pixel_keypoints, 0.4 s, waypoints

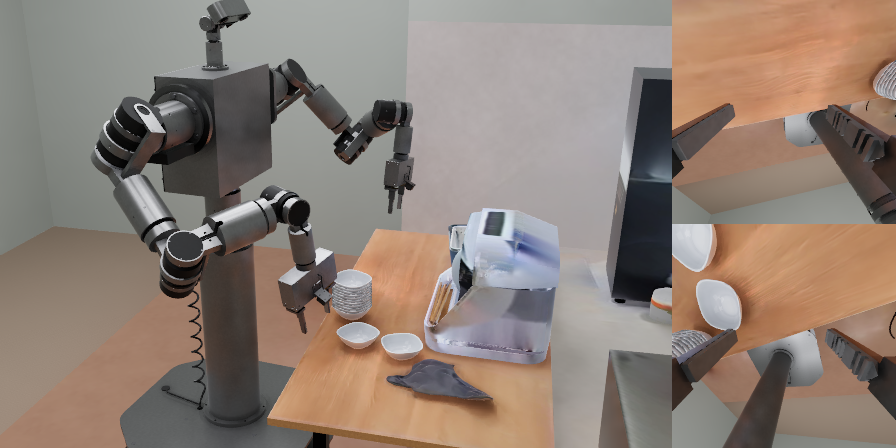R -48 220 1683, 12 85 52, -62 47 -63, 78. L 181 -52 2212, -10 96 24, -39 19 -90, 78. Camera 922, 0 -94 -34

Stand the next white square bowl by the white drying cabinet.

R472578500492624499467656501 L556461445539522439554520440
